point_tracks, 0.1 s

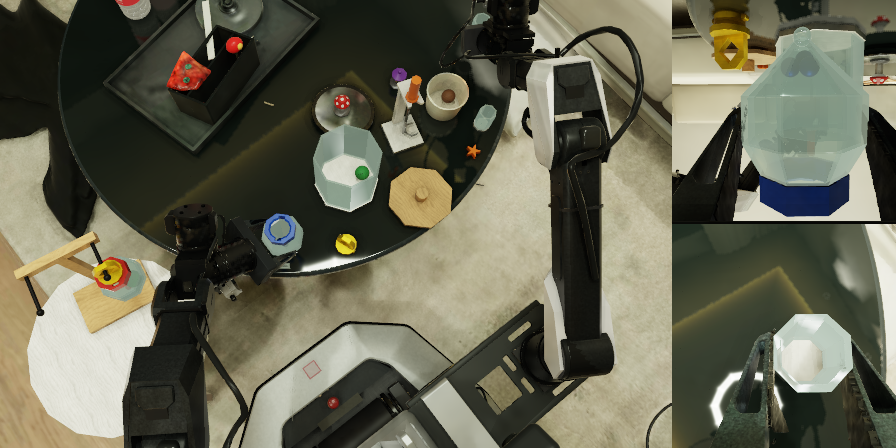R 281 -384 1070, -9 -55 83, 99 -14 1, 31. L -95 21 930, 65 -31 69, -61 -76 23, 66. Camera 992, 0 -29 -96
0: (499.7, 45.6, 0.970)
1: (466.4, 30.1, 1.070)
2: (492.1, 26.4, 1.070)
10: (224.6, 261.8, 0.847)
11: (265.9, 217.5, 0.940)
12: (295.4, 256.1, 0.920)

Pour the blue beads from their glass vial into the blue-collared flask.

0: (502.8, 52.1, 0.989)
1: (473.3, 36.0, 1.088)
2: (491.9, 34.0, 1.089)
10: (224.6, 261.7, 0.847)
11: (268.3, 220.5, 0.938)
12: (292.8, 252.7, 0.921)
